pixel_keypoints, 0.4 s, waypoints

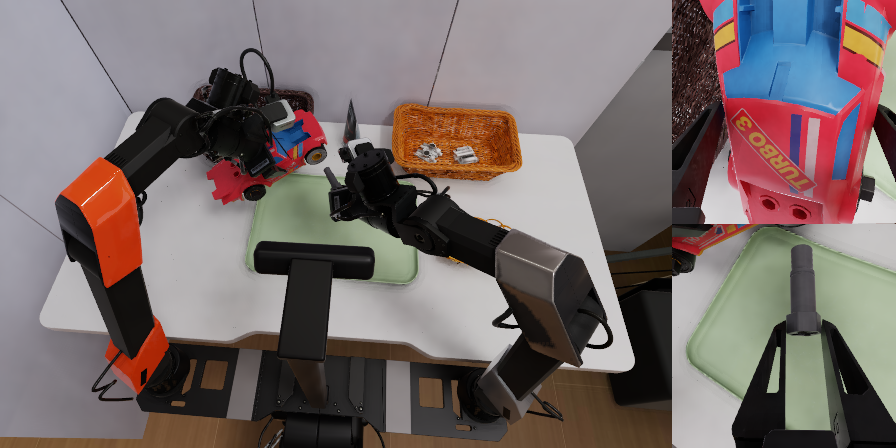R 7 -63 733, -45 -28 85, 89 -26 38, 20. L -126 -143 765, 35 -4 94, 47 87 -14, 90. Camera 799, 1 -49 -87

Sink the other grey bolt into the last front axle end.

R527470489490443492503439485 L400376500444414504428369496
